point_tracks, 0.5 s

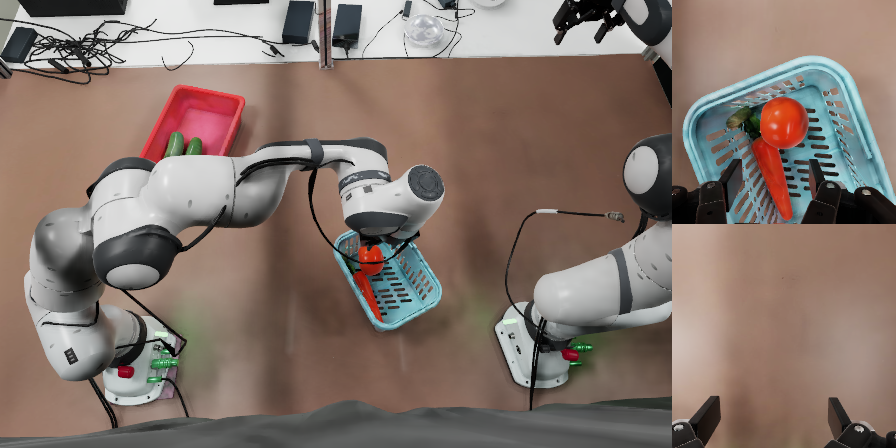R 553 -419 971, 2 44 90, 100 -7 1, 88. L 111 51 1046, -12 35 93, 99 -7 15, 58. Camera 1182, 1 -40 -92
0: (605.4, -6.9, 0.863)
1: (553.0, 43.0, 0.971)
2: (599.8, 40.1, 0.972)
10: (392.8, 228.4, 0.935)
11: (396.3, 243.6, 1.052)
12: (365.6, 245.9, 1.041)

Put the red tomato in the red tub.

10: (377.2, 240.5, 1.049)
11: (391.0, 253.9, 1.164)
12: (352.0, 257.0, 1.156)
